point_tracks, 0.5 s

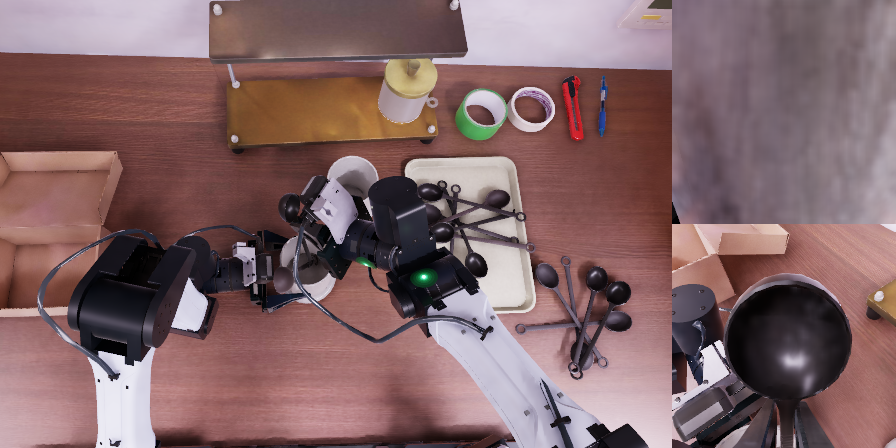R -51 1 696, -81 -21 54, 47 -79 40, 11. L -59 79 824, 99 -6 12, 9 95 -28, 84. Camera 864, 5 -29 -96
0: (371.4, 243.9, 0.631)
1: (295.6, 233.3, 0.690)
2: (306.4, 216.3, 0.702)
10: (231.0, 274.8, 0.810)
11: (304.2, 299.8, 0.809)
12: (299.8, 240.5, 0.839)

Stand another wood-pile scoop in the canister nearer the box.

0: (365.9, 250.4, 0.663)
1: (296.0, 242.1, 0.726)
2: (302.2, 231.7, 0.735)
10: (230.9, 274.8, 0.809)
11: (303.8, 295.8, 0.811)
12: (300.0, 244.3, 0.836)
